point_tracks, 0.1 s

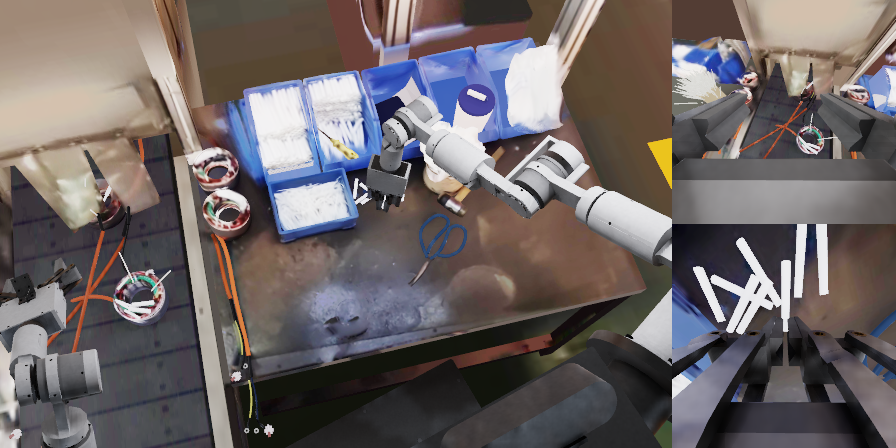R 118 -48 1638, 0 39 92, 96 27 -12, 4. L -536 90 1181, -35 -36 86, 90 -39 20, 74. Base. Camera 1506, 0 -40 -92
0: (386.9, 183.1, 1.527)
1: (378.7, 203.5, 1.639)
2: (388.1, 206.1, 1.636)
10: (33.9, 305.4, 1.077)
11: (62.8, 263.4, 1.190)
12: (10.8, 284.6, 1.171)
base: (0.000, 0.000, 0.000)

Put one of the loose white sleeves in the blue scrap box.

0: (386.2, 178.1, 1.501)
1: (377.5, 198.3, 1.613)
2: (385.9, 200.5, 1.612)
10: (33.9, 305.3, 1.077)
11: (62.8, 263.4, 1.190)
12: (10.7, 284.6, 1.171)
base: (0.000, 0.000, 0.001)
